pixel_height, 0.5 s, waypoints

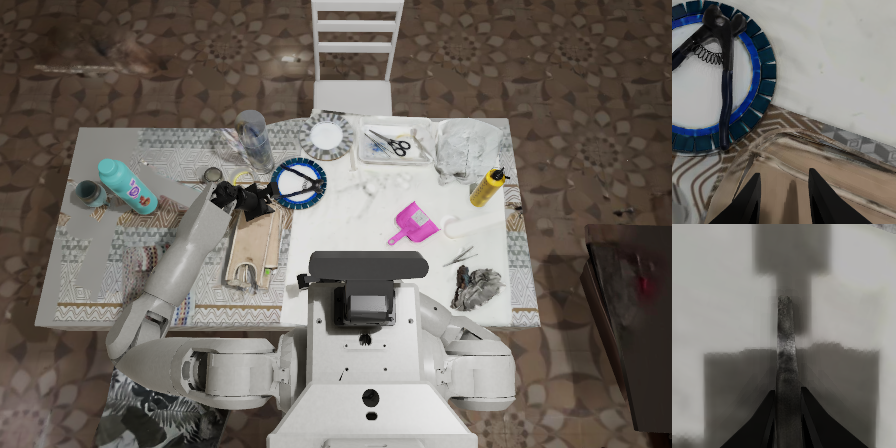R -37 1394 295, -36 93 -6, -24 -3 97, 15. L -198 1286 520, 52 84 17, 27 2 -96, 30. Camera 1409, 1 94 34, 100 -1 0

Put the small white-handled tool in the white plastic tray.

R320284029500500500485 L270207122500500500501
